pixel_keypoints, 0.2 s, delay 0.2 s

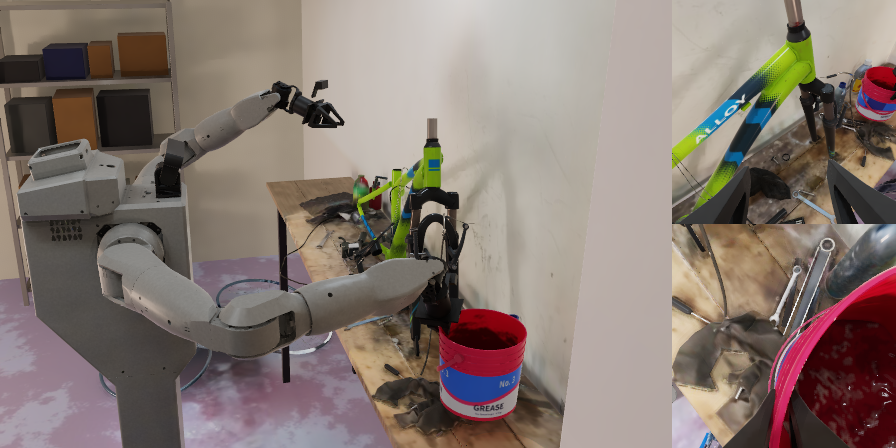R 262 254 1761, 26 67 69, 91 6 -40, 9. L 4 -305 2228, 85 46 -26, -42 31 -85, 50. Base. Camera 1067, 0 -94 -34

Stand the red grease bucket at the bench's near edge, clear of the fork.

R581609502585653502593654505 L468326500495354498507347502 B500500500
